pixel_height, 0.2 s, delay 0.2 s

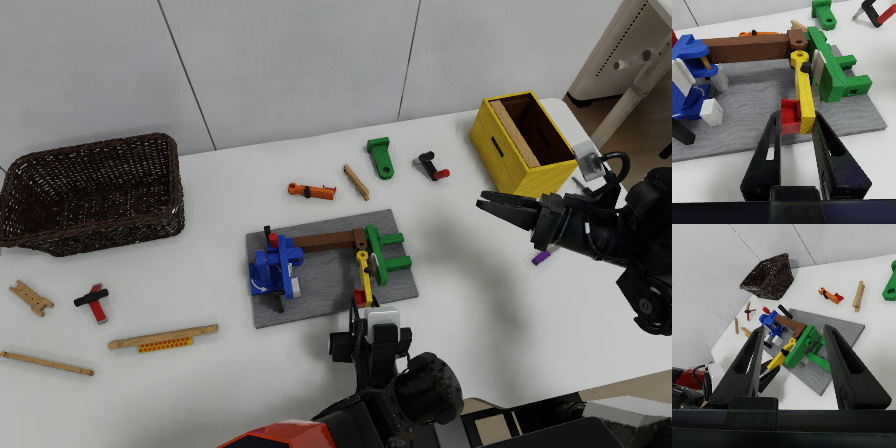R 203 455 304, -88 13 46, 44 60 67, 49. L 41 605 218, -11 29 95, 99 10 9, 23. Camera 671, 0 86 51, 100 0 0

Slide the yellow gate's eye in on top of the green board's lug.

R488200216500500500501 L362295066500500500489
